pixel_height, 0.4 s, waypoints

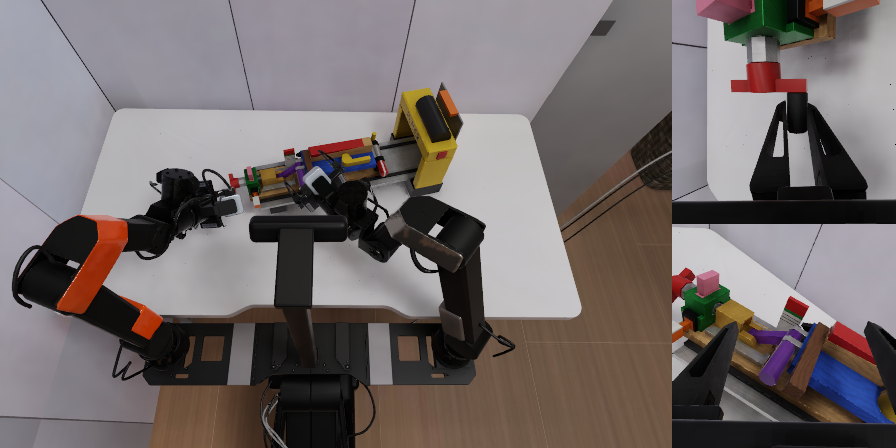R -54 746 521, -59 8 80, 75 -32 59, 97. L -244 823 496, 33 64 70, 18 68 -71, 14. Camera 896, 2 89 46, 100 -2 0

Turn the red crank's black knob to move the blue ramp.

R305169151500500500501 L224192093502499500495
